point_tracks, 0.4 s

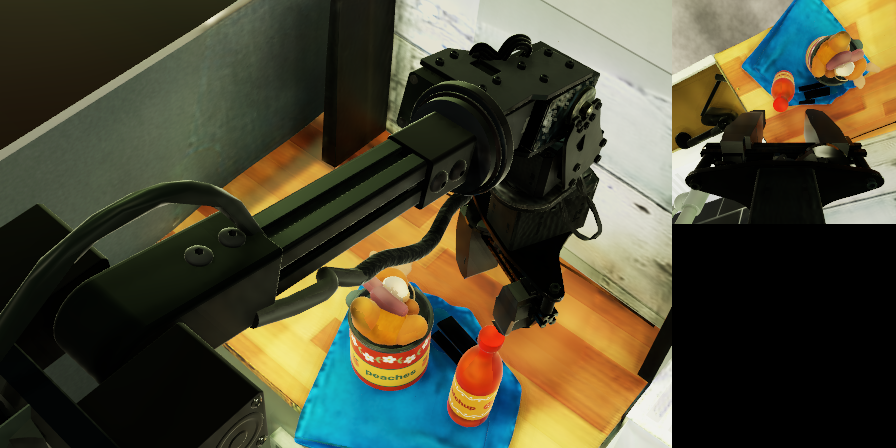R 99 38 556, 0 64 77, -38 -72 59, 34. Camera 621, 0 -63 -77
0: (532.4, 147.9, 0.464)
1: (520.9, 320.3, 0.540)
2: (477.9, 253.4, 0.572)

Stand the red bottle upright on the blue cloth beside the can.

done
